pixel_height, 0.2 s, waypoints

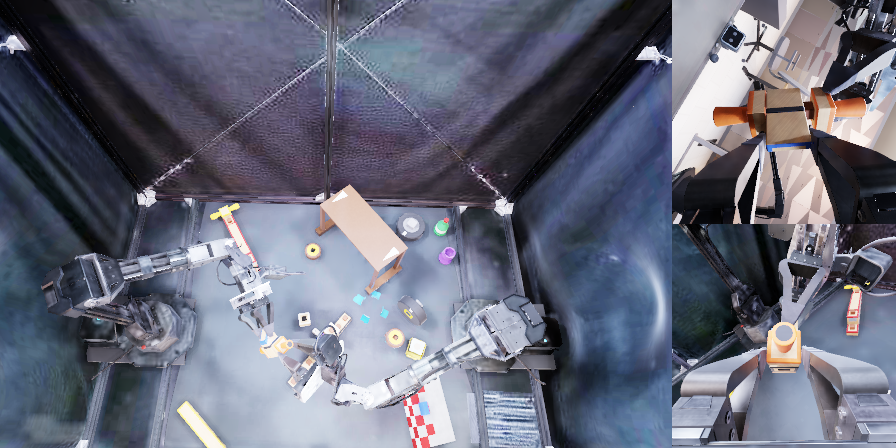R -77 984 145, -82 30 49, 57 34 74, 31. L -130 1005 183, 45 32 -83, 54 -84 -3, 31. Camera 1245, 3 91 42, 100 -3 0

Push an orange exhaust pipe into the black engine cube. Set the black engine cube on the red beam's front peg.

R287349258500500500487 L266334241500500500487
